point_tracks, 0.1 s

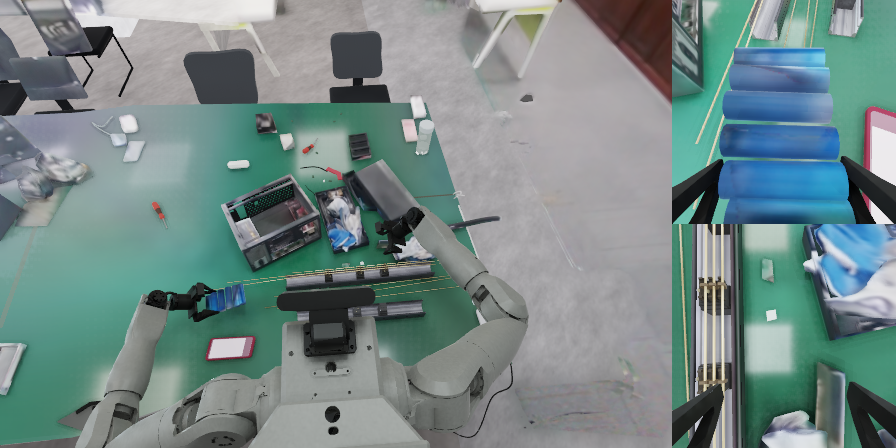R 201 79 1447, -50 50 71, -5 -83 55, 89. L -463 298 1331, 75 16 65, 29 80 -52, 85. Camera 1382, -2 -56 -83
0: (402.8, 229.0, 1.362)
1: (386.2, 254.8, 1.417)
2: (382.8, 232.0, 1.477)
10: (182.2, 301.8, 1.253)
11: (216.1, 315.0, 1.304)
12: (213.2, 289.8, 1.358)

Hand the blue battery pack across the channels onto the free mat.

0: (407.9, 224.5, 1.385)
1: (392.0, 248.3, 1.448)
2: (389.2, 229.7, 1.498)
10: (162.9, 307.7, 1.250)
11: (197.4, 314.7, 1.313)
12: (195.3, 299.6, 1.347)
